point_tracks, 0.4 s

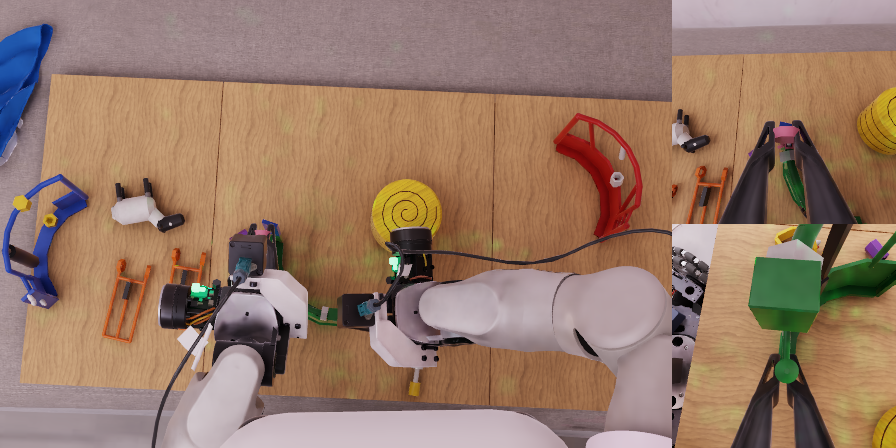R 10 98 986, -72 14 68, -3 -98 17, 6. L -72 11 924, 6 -75 65, 100 7 -2, 14. Camera 1058, 0 -18 -98
0: (437.6, 309.1, 0.904)
1: (346.4, 330.9, 0.984)
2: (345.6, 305.5, 0.988)
10: (246.6, 337.5, 0.845)
11: (279.5, 236.1, 0.924)
12: (245.0, 233.7, 0.924)

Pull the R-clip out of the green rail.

0: (437.8, 309.3, 0.904)
1: (346.4, 328.0, 0.984)
2: (345.8, 308.7, 0.987)
10: (245.4, 335.5, 0.832)
11: (271.6, 232.2, 0.910)
12: (250.8, 230.7, 0.910)
